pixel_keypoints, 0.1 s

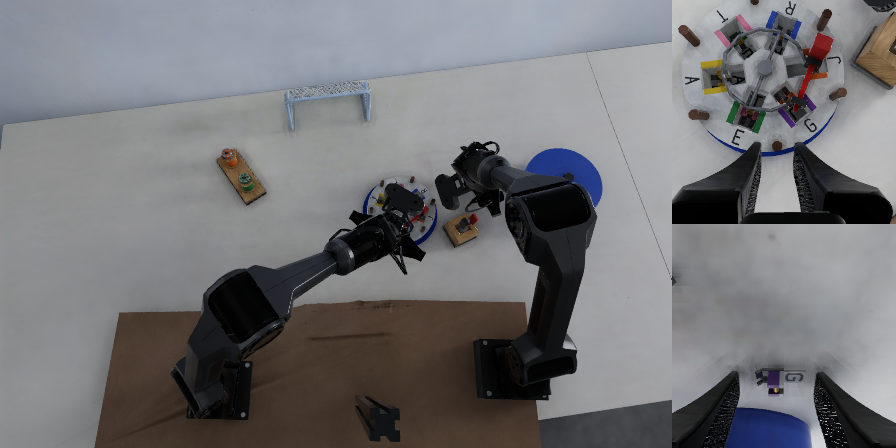R 348 -79 1054, 41 21 89, -23 -92 32, 52. L 116 21 967, 21 -1 98, 84 52 -18, 24. Camera 991, -1 -33 -95

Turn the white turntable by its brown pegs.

R645417472658466473647420476 L546515518561520516546506515
